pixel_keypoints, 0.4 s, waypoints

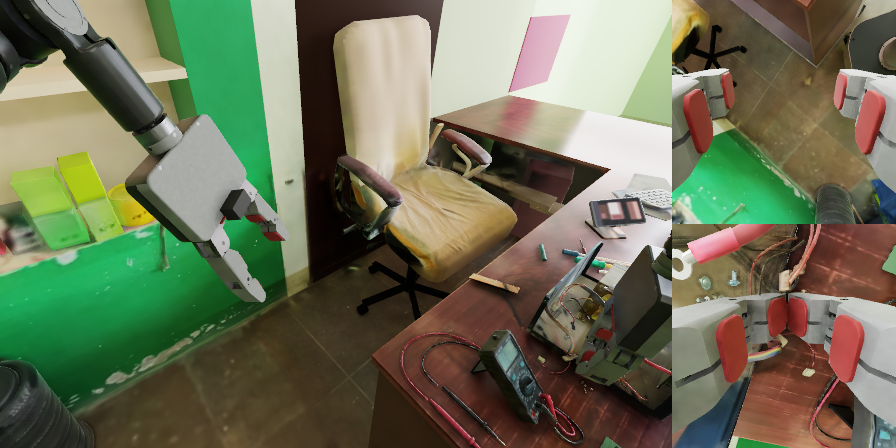R 480 282 614, -1 81 59, -57 48 -66, 11. L -123 73 575, 33 65 68, -24 76 -60, 106. Base. Camera 607, 0 -82 -58

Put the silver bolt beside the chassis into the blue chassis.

R781658497752699509746732484 L395495500418607500444519500 B500500500
